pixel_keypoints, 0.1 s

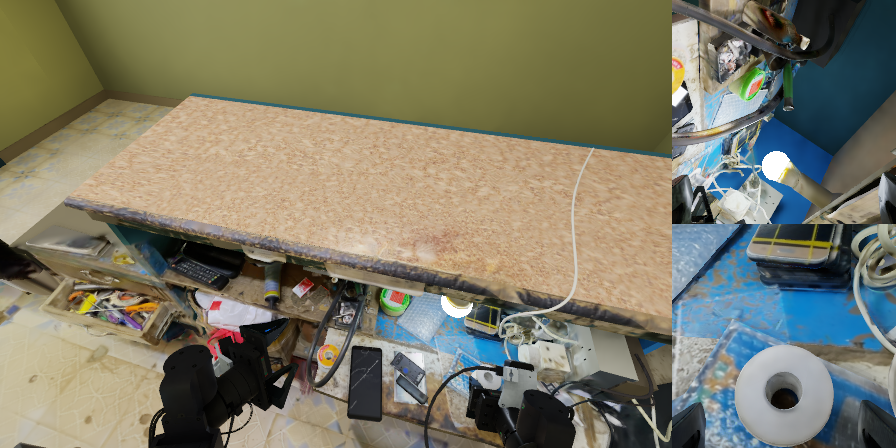R 317 330 637, 13 -16 98, 99 12 -11, 75. L -91 222 565, 59 -28 76, -15 -96 -24, 92. Camera 733, 0 -67 -74

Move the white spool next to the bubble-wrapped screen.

R678803517631730514675741515 L395751500445640499456723501
